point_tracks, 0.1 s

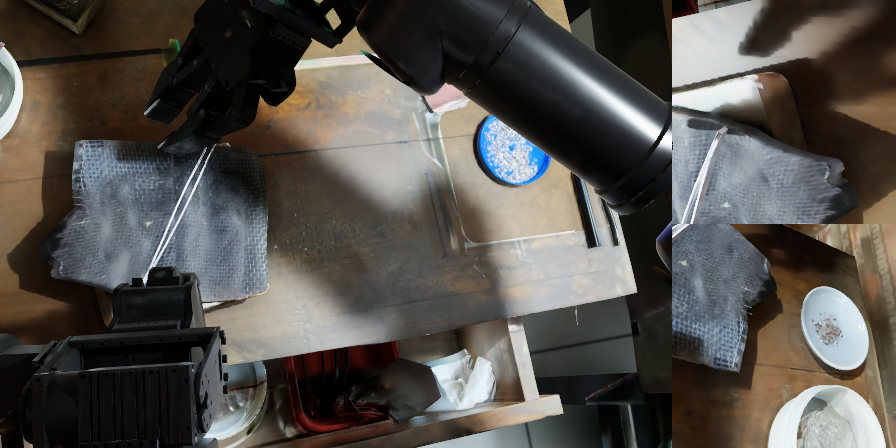R -140 -83 680, -70 57 42, -40 -81 43, 29. L -124 67 650, -2 -16 99, -6 -99 -16, 29. Camera 730, 27 -21 -94
0: (265.6, 30.2, 0.629)
1: (181.0, 147.9, 0.669)
2: (163.0, 104.4, 0.690)
10: (153.1, 353.5, 0.532)
11: (181.4, 277.3, 0.647)
12: (186.6, 335.7, 0.654)

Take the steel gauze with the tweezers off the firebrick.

0: (261.2, 36.9, 0.640)
1: (178.2, 152.0, 0.680)
2: (160.8, 109.5, 0.701)
10: (151.2, 353.7, 0.545)
11: (179.0, 280.0, 0.660)
12: (183.5, 336.6, 0.667)
